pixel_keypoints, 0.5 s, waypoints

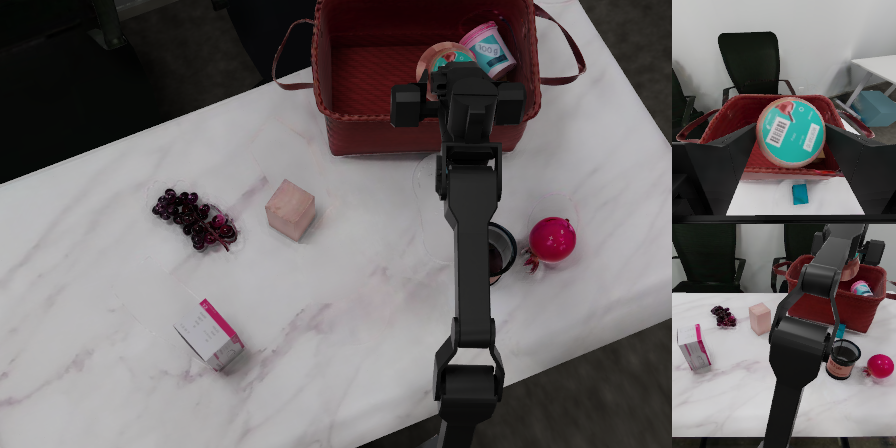R 170 -217 1276, -1 -71 70, 100 -2 0, 70. Camera 1453, 0 -30 -95

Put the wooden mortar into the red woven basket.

R644331512623252510656255509
